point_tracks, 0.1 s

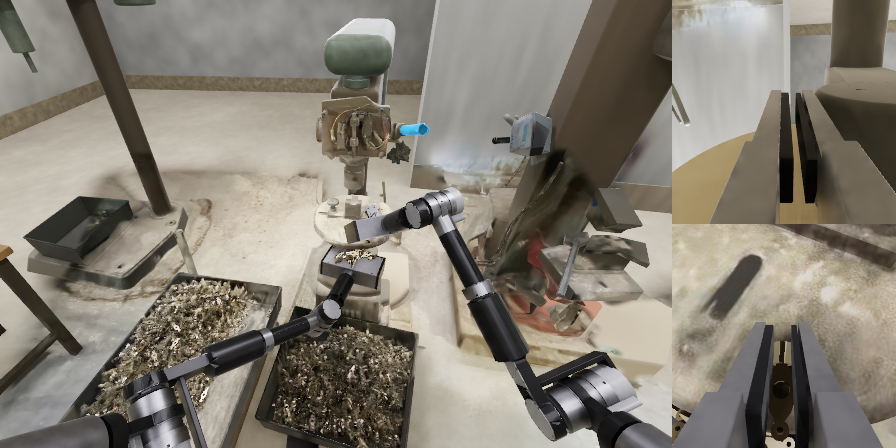R 78 21 840, -22 13 97, 95 -20 24, 7. L 86 55 940, 34 -46 82, -94 -21 27, 3. Base. Camera 1038, 0 -80 -60
0: (381.9, 226.5, 0.724)
1: (360.9, 233.2, 0.837)
2: (370.3, 231.1, 0.844)
10: (353.2, 266.1, 0.841)
11: (361.6, 241.9, 0.943)
12: (369.0, 243.6, 0.937)
base: (0.000, 0.000, 0.000)

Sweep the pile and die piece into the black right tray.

0: (378.6, 231.6, 0.710)
1: (357.9, 237.7, 0.823)
2: (366.8, 235.7, 0.829)
10: (353.2, 266.1, 0.841)
11: (361.7, 241.9, 0.943)
12: (368.9, 243.6, 0.937)
